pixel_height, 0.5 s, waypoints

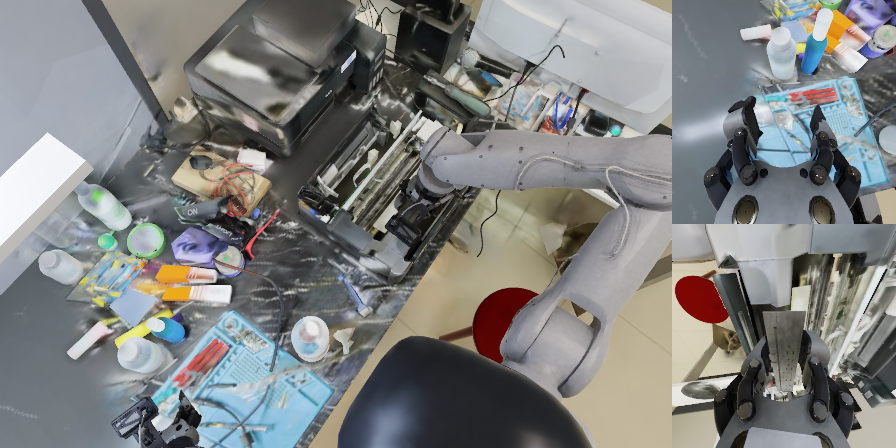R 169 1042 428, -17 99 -2, -78 -12 62, 42. L -329 1031 6, -50 65 58, 77 2 64, 70. Camera 1194, 0 94 35, 100 0 0

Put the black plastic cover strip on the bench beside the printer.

R388198209507546511458 L176371215483527492495
